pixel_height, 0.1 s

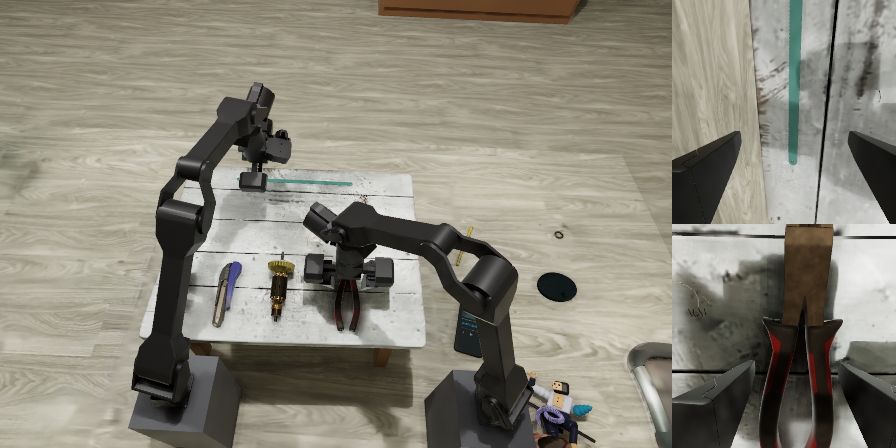R 46 831 408, 1 100 -1, 100 -1 -5, 59. L -172 774 709, 1 96 29, -4 29 -96, 79. Camera 1140, 2 82 57, 100 -2 0

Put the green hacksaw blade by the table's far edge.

R348286310500500500503 L261167366500500500501
